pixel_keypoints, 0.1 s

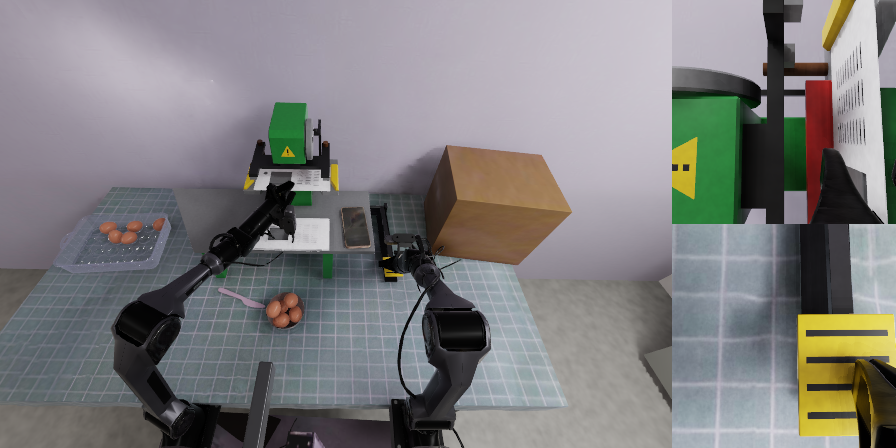R 199 136 938, -3 19 98, 100 1 3, 0. L -133 -99 824, 50 -67 55, -3 62 79, 32. Camera 893, 3 -63 -78

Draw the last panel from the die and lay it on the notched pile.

L429489508455453494454446526
